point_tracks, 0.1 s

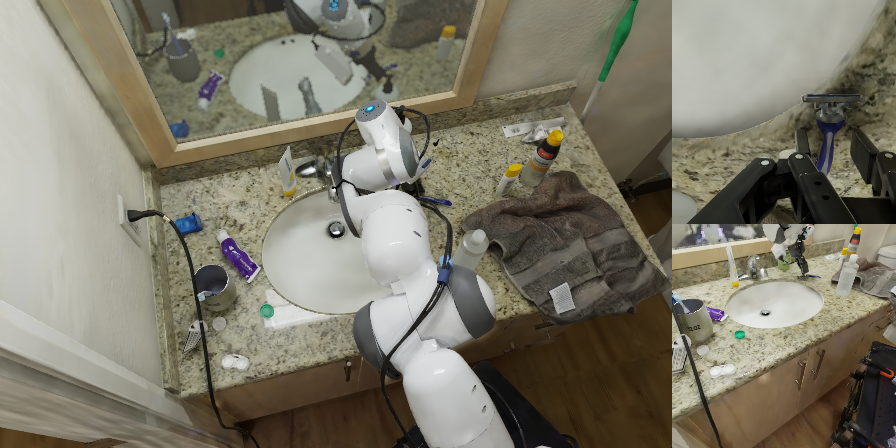R 213 -71 1328, 41 48 78, 15 -87 46, 36. Camera 1172, 0 -45 -89
0: (404.9, 170.2, 1.235)
1: (418.4, 205.8, 1.315)
2: (420.1, 187.1, 1.341)

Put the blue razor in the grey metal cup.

0: (405.3, 171.0, 1.234)
1: (416.9, 206.4, 1.317)
2: (418.5, 187.4, 1.343)
